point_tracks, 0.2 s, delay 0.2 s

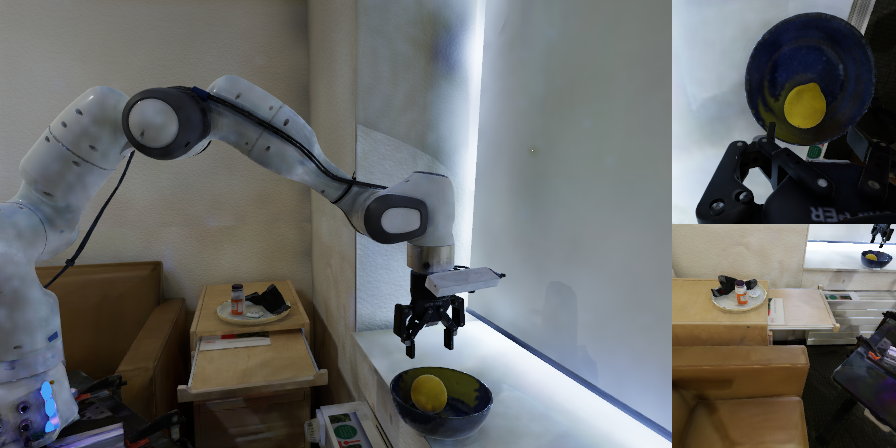R 183 250 800, 2 99 13, -93 7 -37, 85. Camera 644, 2 -99 -13
0: (430.2, 292.7, 0.784)
1: (451.7, 347.5, 0.819)
2: (406.4, 357.4, 0.780)

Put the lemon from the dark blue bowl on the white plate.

0: (431.7, 300.8, 0.782)
1: (453.1, 355.4, 0.817)
2: (407.5, 365.7, 0.778)
